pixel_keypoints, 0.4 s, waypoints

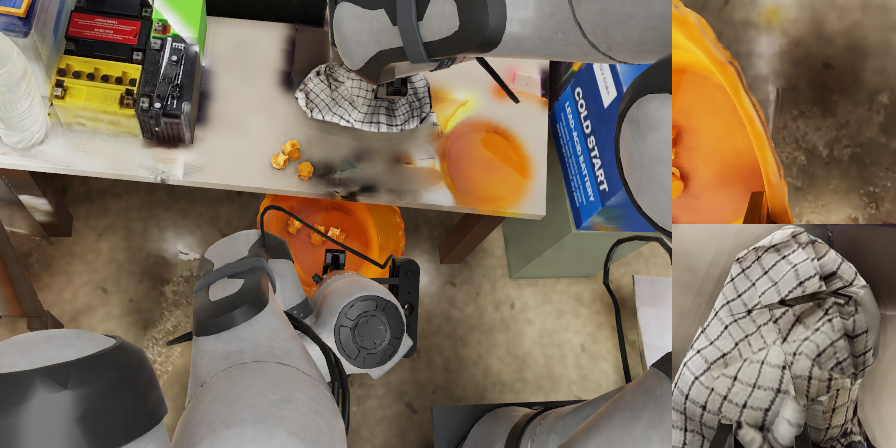R 63 -198 964, -13 32 94, -4 -95 32, 32. L -13 96 991, -13 -1 99, -5 100 0, 5. Camera 1234, 14 -35 -93

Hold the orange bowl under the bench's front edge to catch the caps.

R483190505474280508474261498 L450606485446604487447583487
